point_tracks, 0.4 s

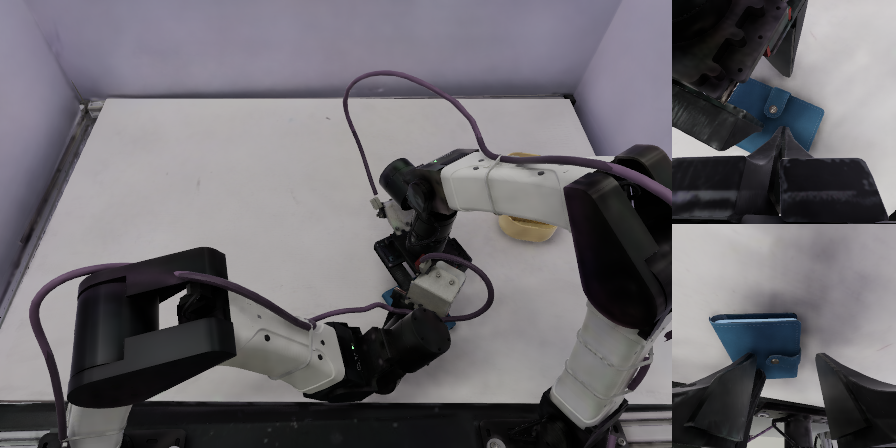R 152 112 762, -1 58 81, 88 -38 28, 60. L 141 148 728, 52 -33 78, 82 45 -36, 0. Camera 705, 0 -59 -80
0: (441.9, 252.8, 0.665)
1: (407.4, 301.8, 0.751)
2: (447.4, 281.3, 0.774)
10: (392.5, 360.1, 0.634)
11: (430.6, 320.6, 0.724)
12: (419.4, 314.1, 0.732)

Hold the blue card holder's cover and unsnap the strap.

0: (452.5, 249.6, 0.666)
1: (418.0, 300.3, 0.750)
2: (457.2, 279.8, 0.773)
10: (387.8, 364.1, 0.639)
11: (424.7, 327.2, 0.732)
12: (413.8, 320.3, 0.739)
